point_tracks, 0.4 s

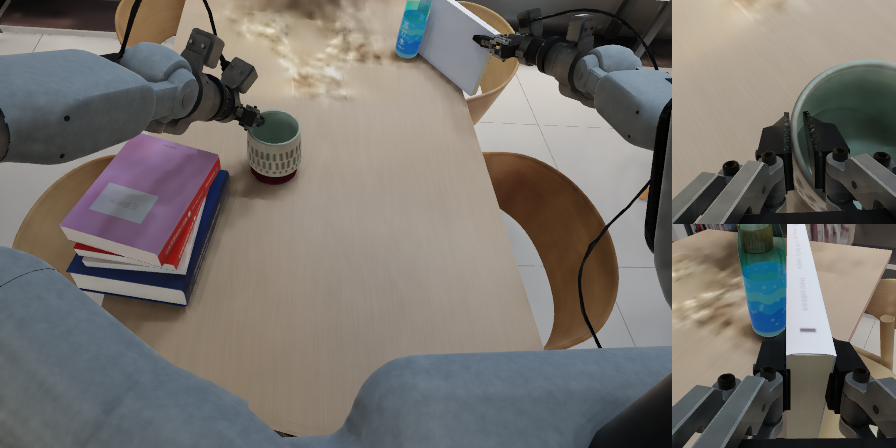R 315 -408 1055, -54 -46 71, 84 -34 42, 19. L -144 -192 890, 27 -2 96, 86 45 -23, 9. Camera 693, 10 -60 -79
0: (524.6, 49.0, 0.970)
1: (473.5, 39.7, 1.047)
2: (486.1, 36.6, 1.063)
10: (226.4, 106.8, 0.775)
11: (264.8, 123.6, 0.887)
12: (252.0, 117.3, 0.894)

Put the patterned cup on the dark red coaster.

0: (506.0, 52.6, 0.955)
1: (452.4, 45.3, 1.025)
2: (458.0, 42.7, 1.035)
10: (227.6, 113.0, 0.782)
11: (263.7, 128.2, 0.895)
12: (254.9, 123.8, 0.900)
